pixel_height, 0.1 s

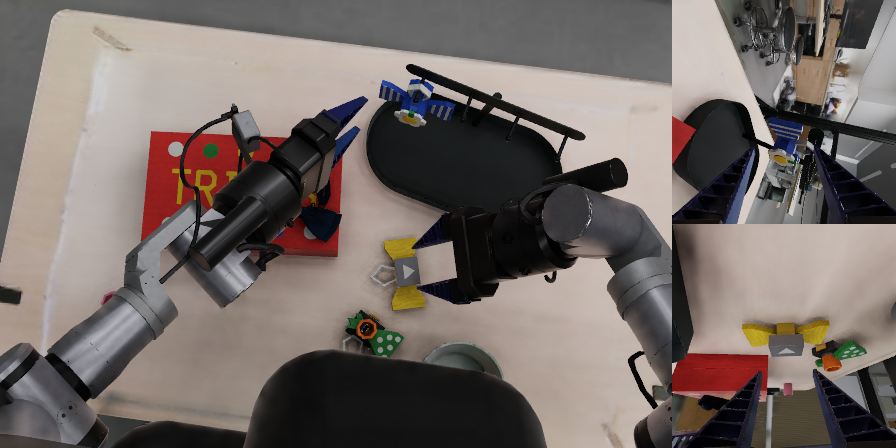R 119 1152 154, -58 81 -6, 11 1 -99, 55. L 27 1063 342, 60 33 73, 13 -94 32, 64. Camera 1222, 0 98 18, 100 0 0

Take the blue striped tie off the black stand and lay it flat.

R422267070500500500501 L359114160504500497501
